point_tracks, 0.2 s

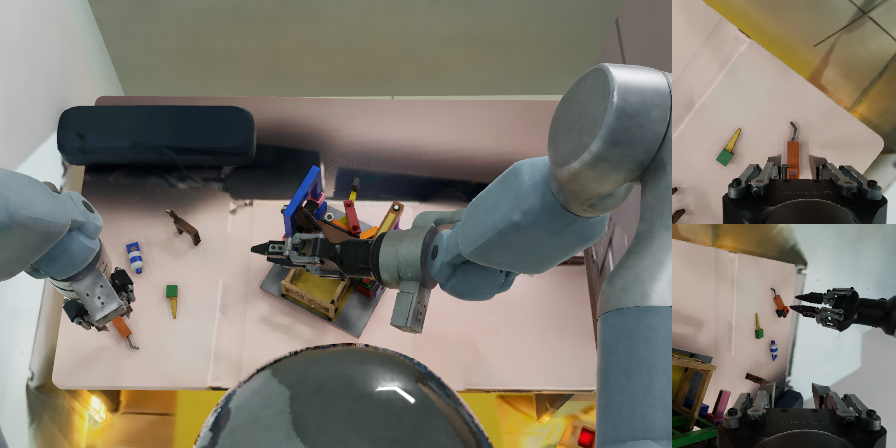R -95 41 1157, -87 -2 49, -46 -32 -83, 41. L -314 139 1221, 0 43 90, -81 53 -25, 31. Camera 1215, 0 -43 -90
0: (343.8, 257.7, 1.098)
1: (277.6, 261.1, 1.182)
2: (254.1, 247.9, 1.132)
10: (95.4, 291.2, 1.113)
11: (100.9, 331.1, 1.215)
12: (132.1, 311.2, 1.228)

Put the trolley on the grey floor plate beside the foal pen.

0: (343.8, 257.9, 1.098)
1: (277.5, 261.2, 1.182)
2: (254.3, 248.2, 1.132)
10: (98.6, 295.5, 1.128)
11: (103.9, 334.4, 1.230)
12: (134.5, 315.0, 1.243)
